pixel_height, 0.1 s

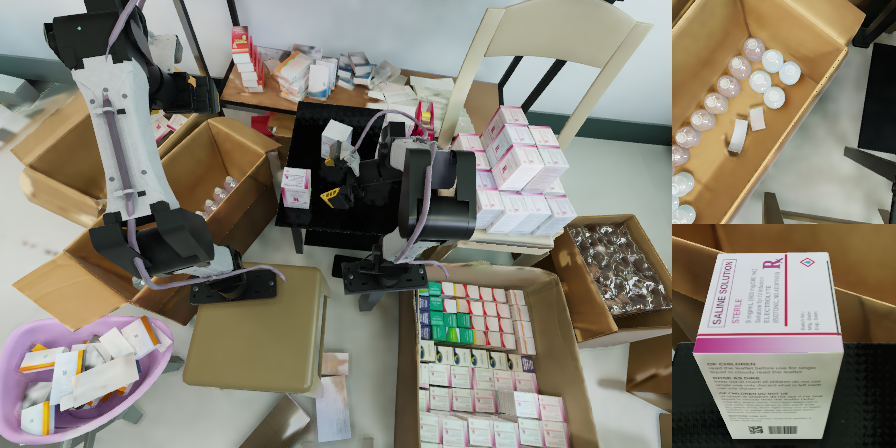R 10 680 432, -90 42 7, 9 3 100, 94. L -273 475 457, -2 88 47, 100 -2 9, 94. Camera 790, 4 91 41, 100 -4 0

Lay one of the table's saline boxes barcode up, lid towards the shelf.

R321182105499499501501 L181106315
